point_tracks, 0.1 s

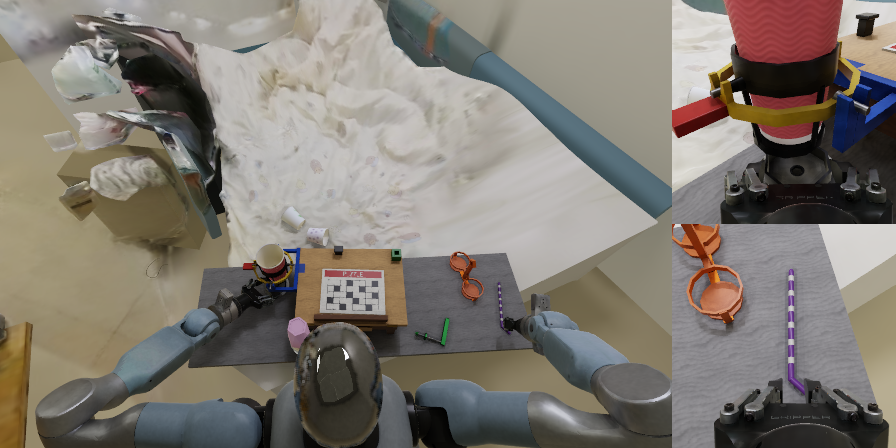R 541 315 1180, 8 21 97, 99 12 -11, 22. L -210 207 1288, 58 -27 77, 75 54 -38, 68. Camera 1296, -2 -56 -83
0: (523.6, 326.5, 1.063)
1: (501.2, 323.3, 1.182)
2: (515.1, 325.3, 1.177)
10: (248.1, 299.3, 1.196)
11: (283.7, 292.1, 1.272)
12: (266.0, 276.8, 1.305)

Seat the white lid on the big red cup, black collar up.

0: (523.5, 326.5, 1.063)
1: (501.2, 323.3, 1.182)
2: (515.1, 325.3, 1.177)
10: (232.4, 300.8, 1.189)
11: (265.7, 291.3, 1.271)
12: (256.9, 282.4, 1.289)
